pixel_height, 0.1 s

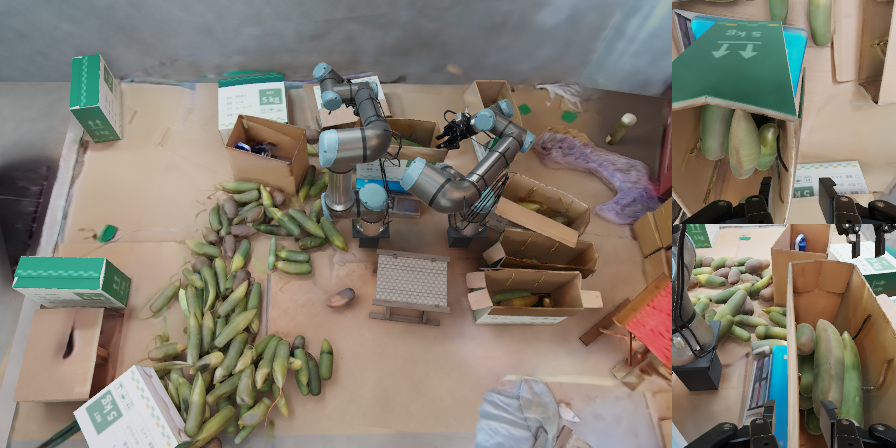R 433 1620 1207, -68 73 5, 7 0 100, 41. L 140 1619 1373, 65 76 1, -1 0 100, 42. Camera 2039, 0 89 45, 100 0 0

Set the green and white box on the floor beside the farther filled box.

R437145398500500500499 L369114399500500500501
